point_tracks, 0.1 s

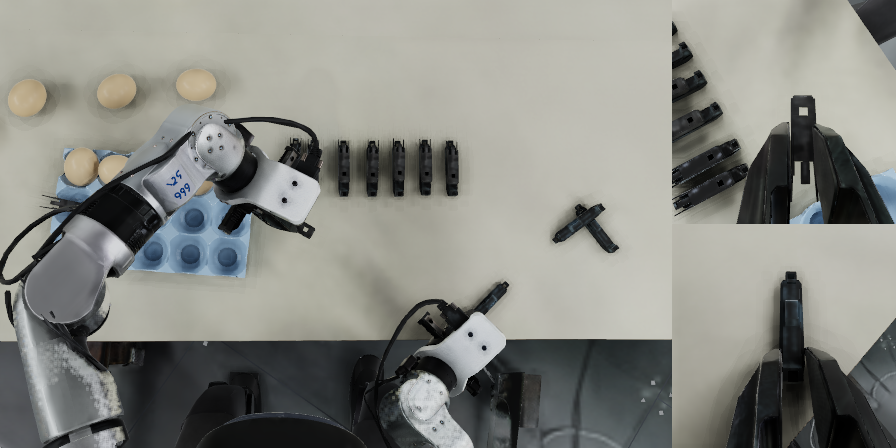R 171 121 858, 54 -47 70, 71 70 -8, 13. L -47 -2 782, 51 46 73, -49 85 -19, 13. Camera 864, 6 -17 -98
0: (429.8, 381.0, 0.775)
1: (462.7, 311.0, 0.860)
2: (482.1, 329.9, 0.857)
10: (229.1, 168.1, 0.695)
11: (287.9, 234.6, 0.779)
12: (302.2, 210.1, 0.786)

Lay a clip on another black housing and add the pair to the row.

0: (430.1, 381.5, 0.767)
1: (466.3, 314.9, 0.853)
2: (478.1, 326.2, 0.851)
10: (229.2, 168.0, 0.695)
11: (290.8, 229.8, 0.781)
12: (299.5, 214.9, 0.784)
